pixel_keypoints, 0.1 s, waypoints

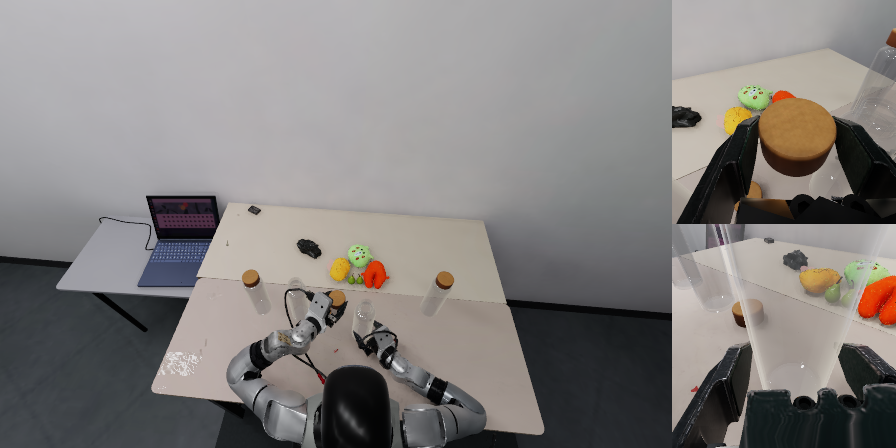R 88 328 961, -56 -41 72, 81 -44 38, 63. L 4 213 865, 57 -45 69, 81 43 -39, 48. Camera 1017, 0 -64 -77

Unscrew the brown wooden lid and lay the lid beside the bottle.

R553695499522659508533648492 L473667524500625535494620514
